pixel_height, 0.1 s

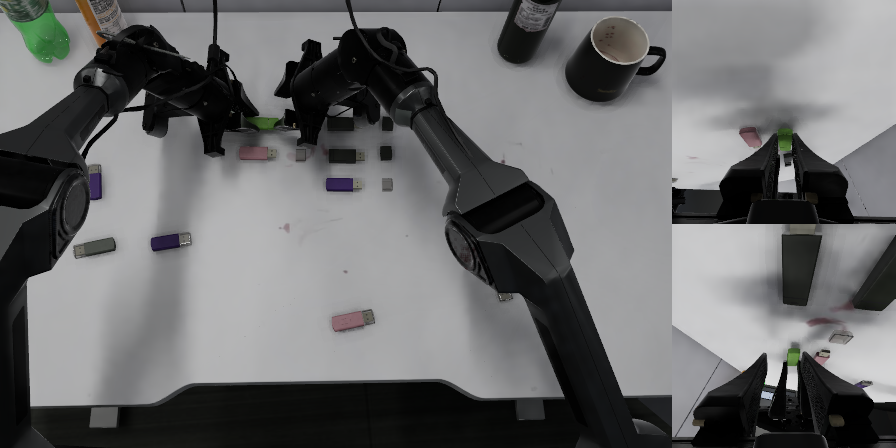R -56 814 496, -52 84 16, -3 17 -98, 41. L -109 827 485, 50 85 13, 1 -16 99, 17. Camera 852, 2 93 37, 100 -2 0

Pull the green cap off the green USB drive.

R281115024499499498501 L248117028502499500487
